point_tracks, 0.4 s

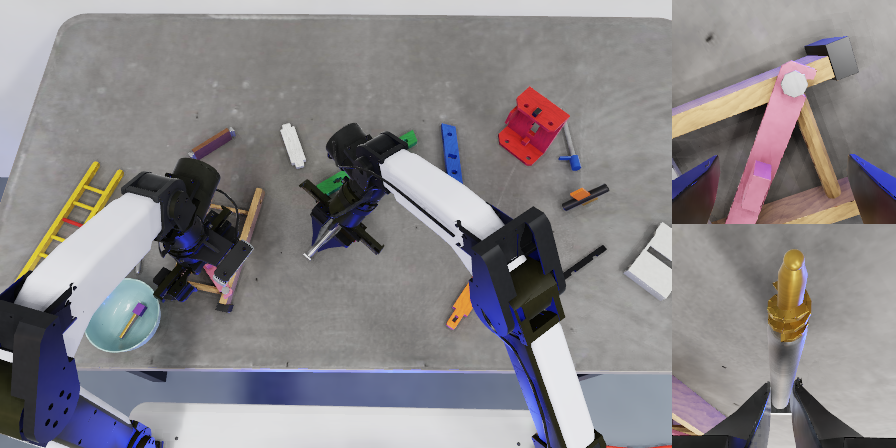R -29 34 865, -49 59 65, 74 67 -5, 9. L -211 74 823, 0 43 90, -55 76 -36, 64. Camera 839, 0 -41 -91
0: (354.9, 200.8, 0.788)
1: (312.4, 238.4, 0.866)
2: (325.1, 250.0, 0.864)
10: (185.6, 239.9, 0.715)
11: (188.9, 290.6, 0.808)
12: (221.9, 249.7, 0.838)

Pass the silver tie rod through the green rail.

0: (366.1, 212.5, 0.754)
1: (323.4, 240.4, 0.845)
2: (333.7, 245.5, 0.851)
10: (185.6, 239.7, 0.715)
11: (188.6, 290.8, 0.808)
12: (222.0, 249.5, 0.838)
